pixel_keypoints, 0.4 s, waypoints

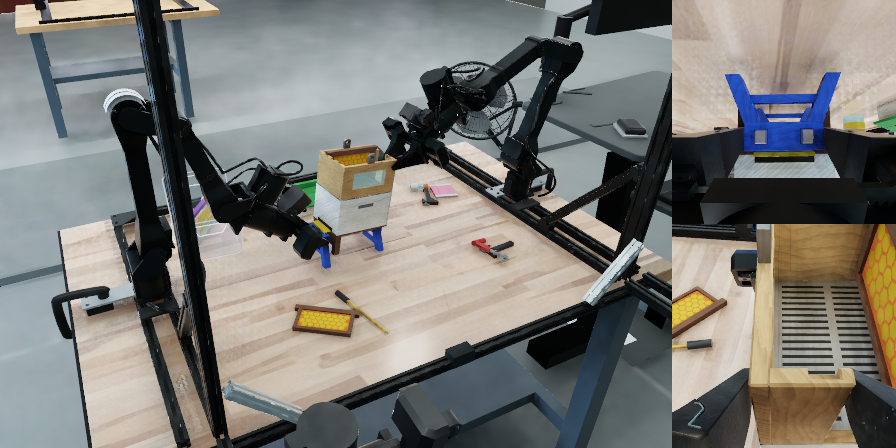R 119 -133 1212, -74 65 -15, -53 -44 72, 35. L -46 24 1231, 70 24 67, -53 -45 72, 70. Camera 731, 0 -85 -52

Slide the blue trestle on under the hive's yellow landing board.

R594358500560414505549404495 L441496504474503500492528507
